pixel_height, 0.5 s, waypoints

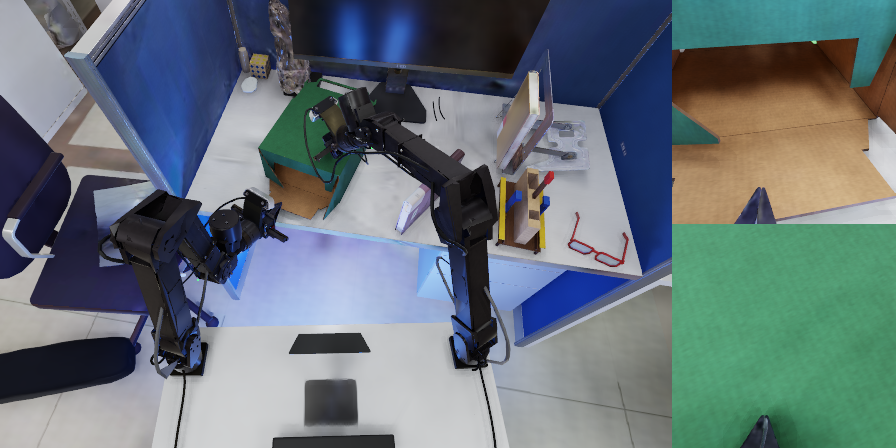R -13 724 654, -48 73 49, 72 0 69, 0. L -138 811 522, 54 23 81, 83 -1 -56, 0. Camera 858, 1 86 50, 100 -1 0

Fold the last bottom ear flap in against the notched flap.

R332154109491502493500 L325222054486458505500
